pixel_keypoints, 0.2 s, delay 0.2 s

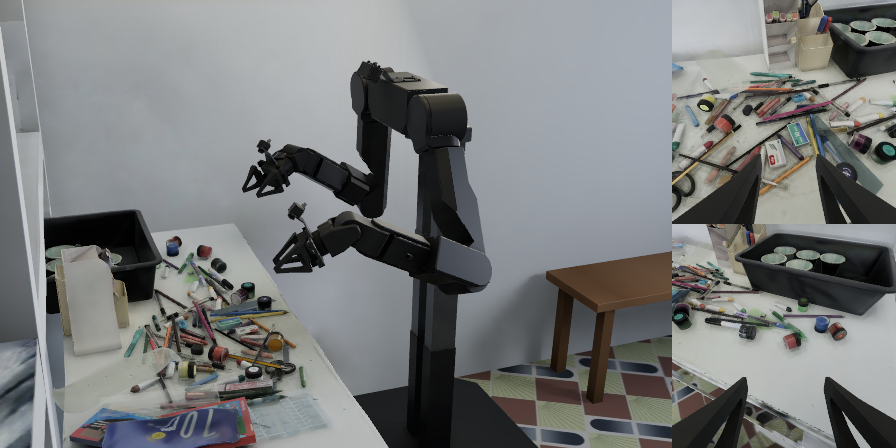R -229 -91 2133, -66 61 -44, -69 -25 68, 60. L -122 86 1663, -89 46 5, -12 -34 93, 43. Base. Camera 806, 0 -94 -34

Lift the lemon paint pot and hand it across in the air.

R447413500426456501410447499 L493522500443552500444568500 B519495500
